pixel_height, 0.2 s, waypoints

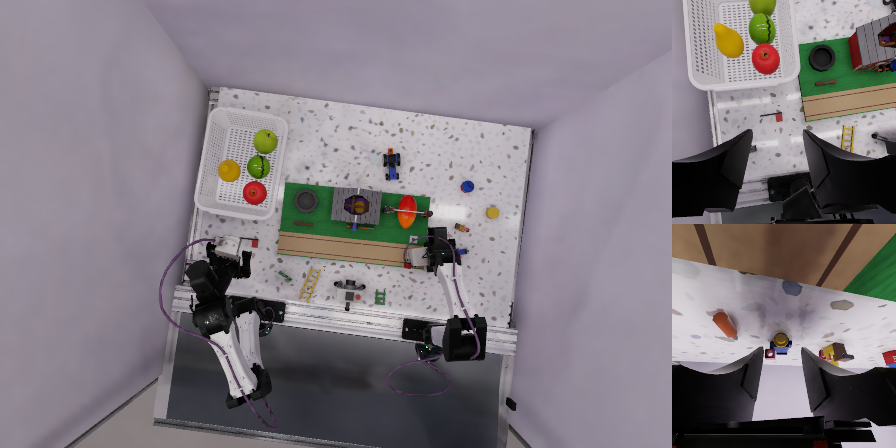R 386 1403 -46, 29 96 4, -13 0 99, 48. L -293 1191 -32, 19 66 73, 97 0 -24, 67. Camera 1429, -1 100 4, 100 1 0

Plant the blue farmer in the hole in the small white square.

R452253018500500500501 L238251238500500500499
